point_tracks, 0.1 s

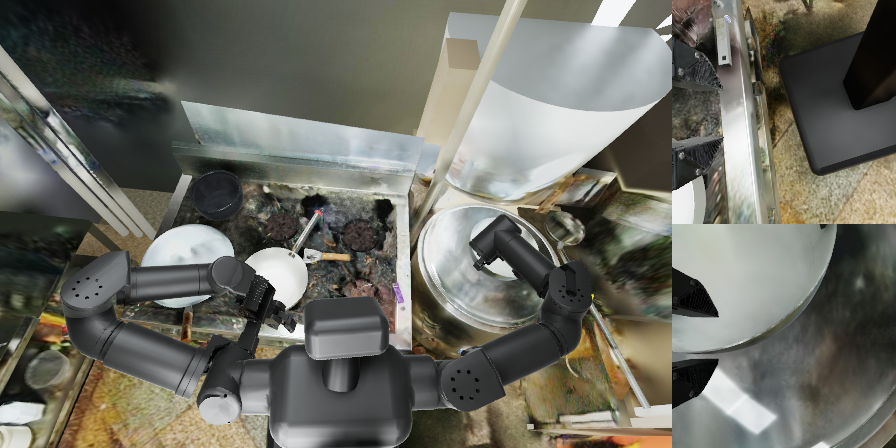R 530 146 1250, 17 39 91, -80 59 -10, 39. L -157 312 1045, 20 57 80, -94 -11 31, 45. Camera 1232, 3 -52 -85
0: (490.0, 253.9, 1.142)
1: (488.4, 259.3, 1.253)
2: (476.0, 269.1, 1.247)
10: (270.3, 312.6, 0.949)
11: (274.6, 324.7, 1.056)
12: (293.9, 329.0, 1.035)

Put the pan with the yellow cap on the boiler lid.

0: (491.9, 251.4, 1.119)
1: (491.0, 256.8, 1.231)
2: (476.8, 268.0, 1.224)
10: (270.3, 312.6, 0.949)
11: (274.5, 324.7, 1.056)
12: (294.1, 329.0, 1.035)
